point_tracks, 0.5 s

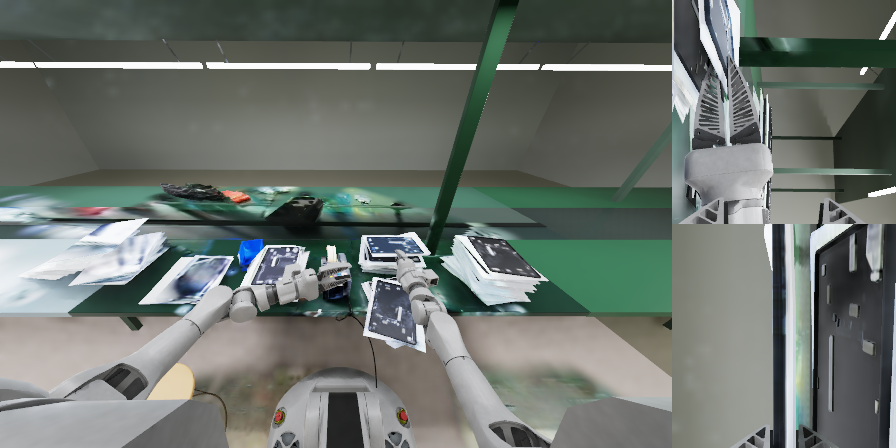R 282 134 878, 1 -39 92, 0 92 39, 10. L 38 169 670, 92 -19 33, 0 -87 -50, 44. Base. Camera 672, 0 -87 -50
0: (405.8, 268.9, 0.767)
1: (397.6, 250.3, 0.872)
2: (396.8, 255.9, 0.884)
10: (314.0, 281.7, 0.630)
11: (347.0, 265.0, 0.654)
12: (346.5, 278.4, 0.686)
base: (0.000, 0.000, 0.000)

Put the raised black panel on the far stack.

0: (405.4, 271.0, 0.774)
1: (397.2, 253.2, 0.880)
2: (396.7, 256.9, 0.888)
10: (313.2, 281.8, 0.629)
11: (346.3, 264.9, 0.653)
12: (345.9, 278.4, 0.685)
